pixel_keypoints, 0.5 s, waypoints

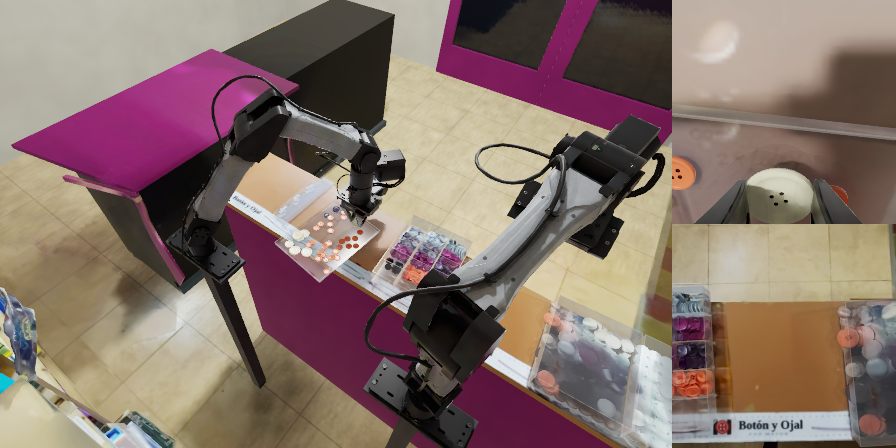R 366 7 657, 28 27 92, 80 46 -38, 98. L 57 -11 1060, -3 65 76, 80 48 -38, 26. Camera 827, 0 -65 -76

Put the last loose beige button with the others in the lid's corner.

R736473500 L484465433491520439480508440
